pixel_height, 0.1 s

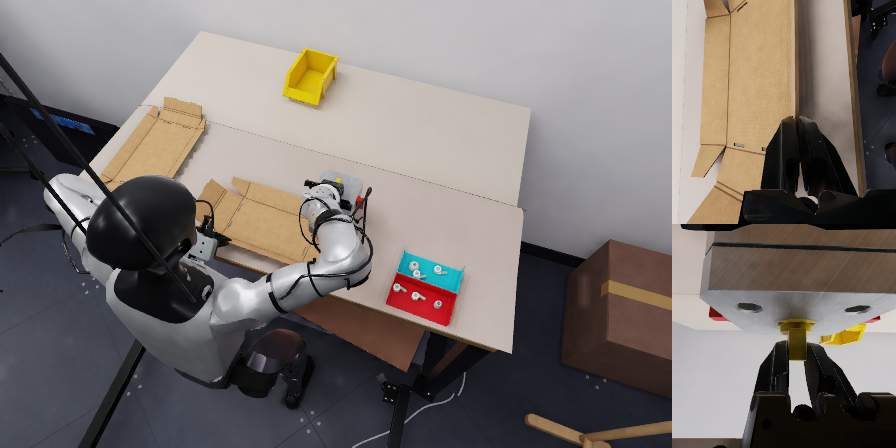R -1 793 562, 25 61 76, -95 0 31, 12. L -266 904 481, 71 66 26, -29 61 -74, 3. Camera 937, 0 86 50, 100 0 0

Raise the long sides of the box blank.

R337186144500500500488 L227242033500501498497
